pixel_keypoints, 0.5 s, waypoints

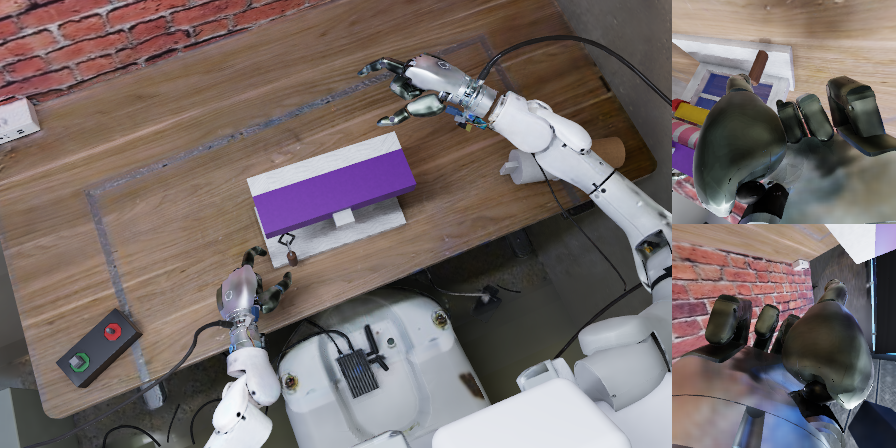R 74 -228 1140, -92 34 19, 37 92 14, 79, tips 35 -118 244, 34 -215 244, 32 -140 150, 53 -143 142, 67 -149 120. L -126 91 1275, 51 -33 80, -76 -61 23, 57, tips -11 135 241, -12 204 239, 4 149 142, 22 153 132, 41 163 118. Camera 1357, 0 -30 -95

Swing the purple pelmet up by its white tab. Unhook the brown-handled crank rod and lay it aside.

R592290439520312458549374472t501498500i501503500 L410598497432550500457582503
